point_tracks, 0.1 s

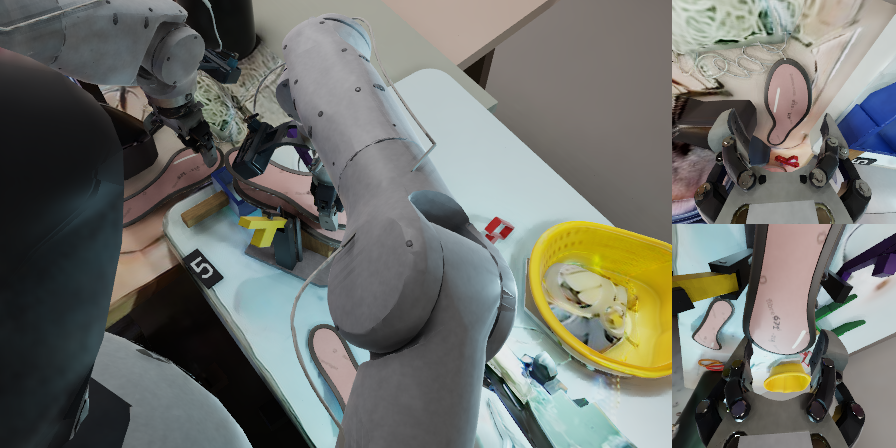R 5 -30 970, 5 52 85, 31 -82 48, 79. L -233 -123 1173, -1 46 89, 78 56 -28, 102. Camera 986, 0 -54 -84
0: (335.2, 145.2, 0.868)
1: (328.4, 232.9, 0.946)
2: (351.4, 171.5, 0.994)
10: (174.4, 99.7, 1.066)
11: (216.7, 166.7, 1.156)
12: (160.5, 125.8, 1.190)

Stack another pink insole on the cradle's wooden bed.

0: (336.6, 146.1, 0.871)
1: (333.9, 220.5, 0.959)
2: (347.4, 184.6, 0.987)
10: (176.0, 101.9, 1.069)
11: (217.4, 168.0, 1.159)
12: (163.8, 128.7, 1.193)
